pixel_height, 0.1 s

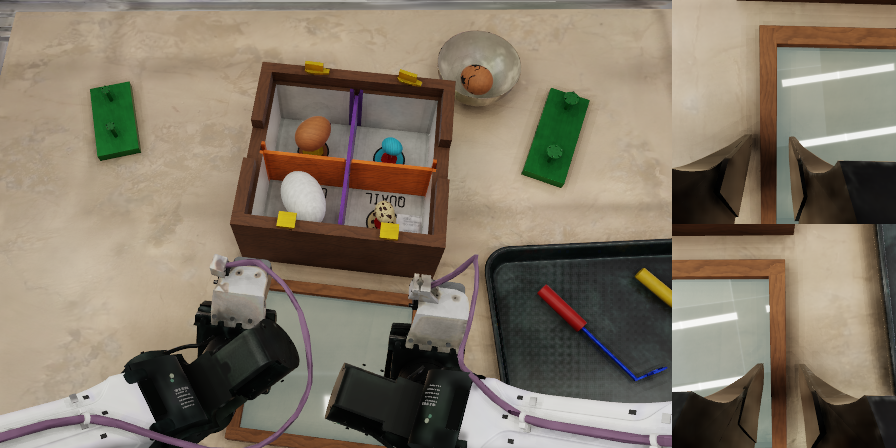R 98 824 158, 9 77 63, 99 -1 -13, 33. L -115 825 187, 9 77 64, 99 0 -13, 35. Camera 855, 0 92 40, 100 0 0

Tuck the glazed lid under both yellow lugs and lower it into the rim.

R417372031500500500470 L245349030500500500468
